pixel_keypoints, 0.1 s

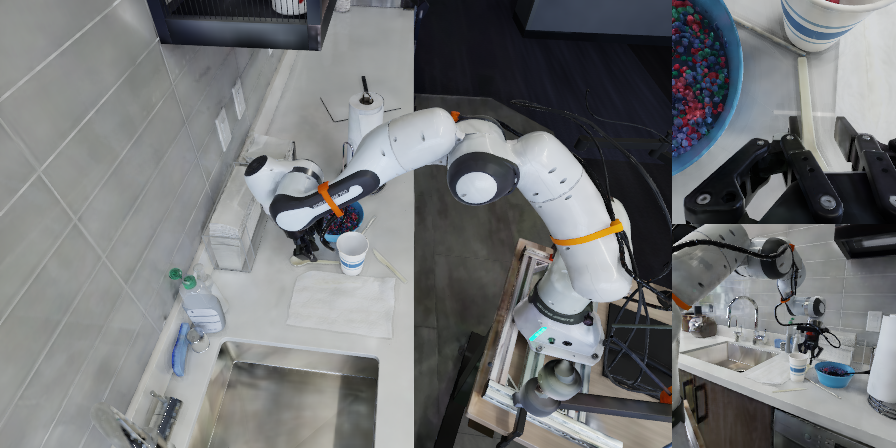R -64 85 1163, 36 64 68, -9 75 -66, 36. Camera 1157, 0 -65 -76

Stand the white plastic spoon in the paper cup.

R459503505478532503477551509
